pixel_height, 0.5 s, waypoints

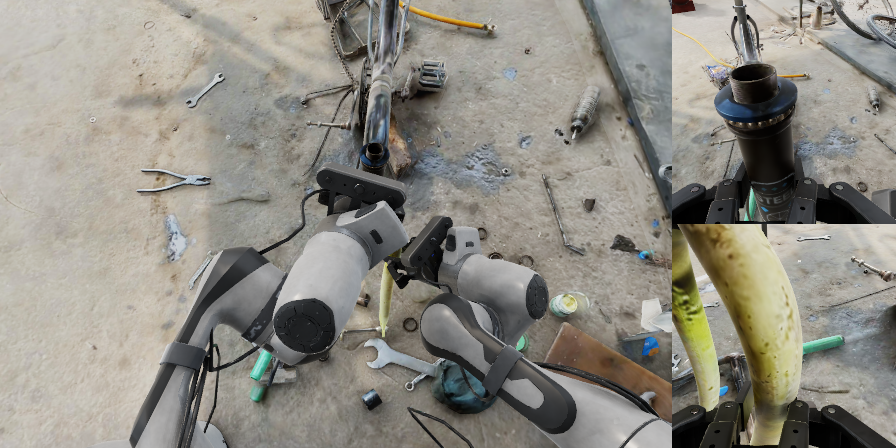R 123 949 309, -55 70 44, 66 4 75, 31. L 61 690 349, 28 56 78, 94 0 -33, 38. Camera 1253, 0 93 37, 100 0 0

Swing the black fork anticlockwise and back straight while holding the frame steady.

R388241306504458507469 L376173596506502498462
